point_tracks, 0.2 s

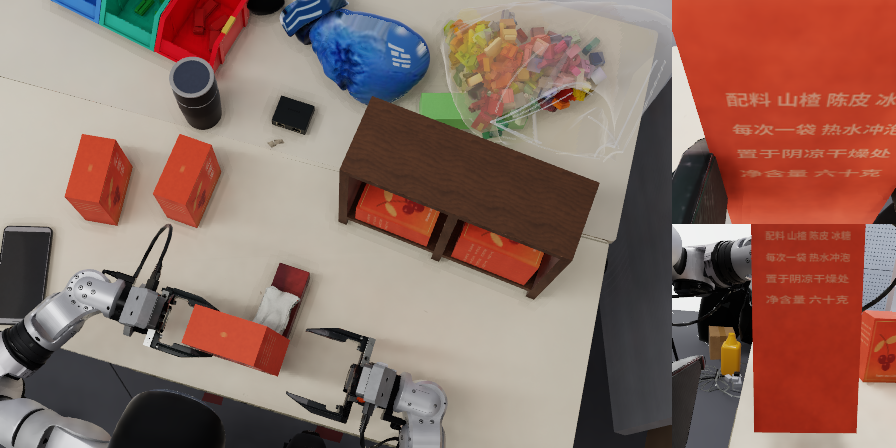R -40 182 1202, -94 -32 -9, 30 -94 19, 81. L -165 145 1220, 94 33 4, -31 93 -20, 49. Camera 1392, 0 -29 -96
0: (391.4, 391.7, 1.213)
1: (293.0, 401.4, 1.192)
2: (316.7, 326.6, 1.211)
10: (124.3, 304.7, 1.215)
11: (202.1, 359.1, 1.213)
12: (219.8, 309.1, 1.226)

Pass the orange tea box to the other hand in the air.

0: (382.4, 389.7, 1.212)
1: (283.6, 398.7, 1.192)
2: (308.4, 323.5, 1.211)
10: (124.1, 304.7, 1.215)
11: (207.4, 343.4, 1.217)
12: (214.2, 324.4, 1.222)
